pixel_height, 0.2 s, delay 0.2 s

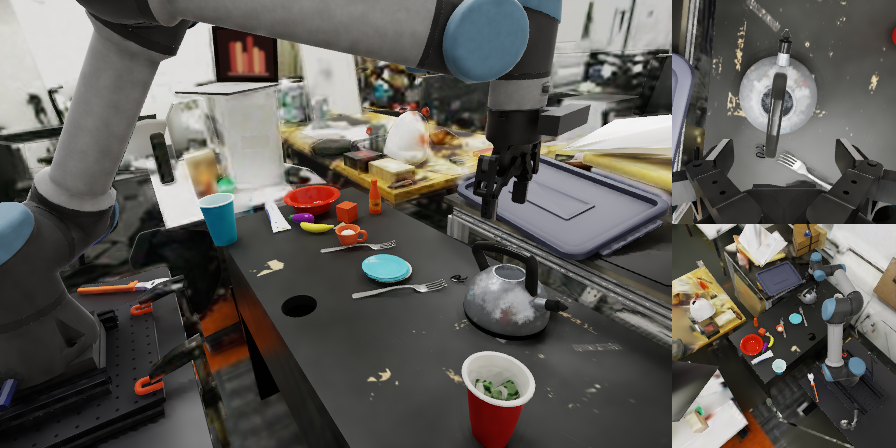R 245 254 552, -1 100 0, -77 0 -63, 85. Camera 462, -4 43 90, 100 9 0

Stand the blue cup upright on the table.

R505206211500500500501
